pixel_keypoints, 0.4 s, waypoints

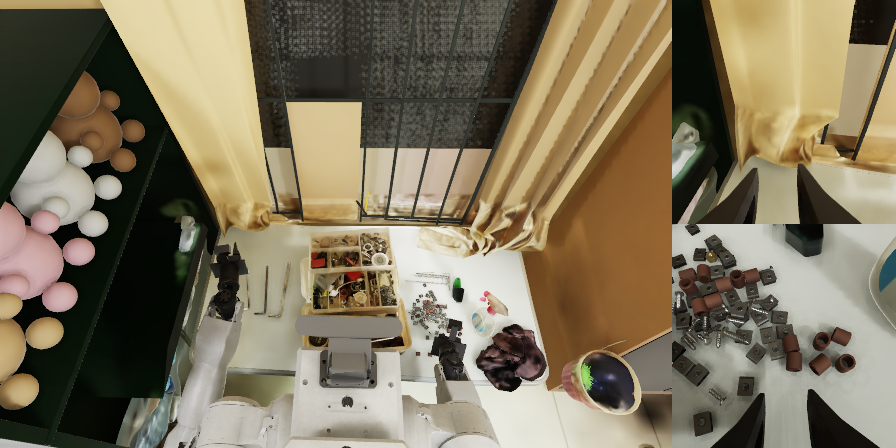R 382 388 1392, 22 -20 96, 96 22 -17, 25. L -329 72 1276, -12 -72 68, 99 -12 5, 23. Camera 1424, -2 -56 -83

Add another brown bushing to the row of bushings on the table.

R615690506605661506621667504 L394580500405533500388535500
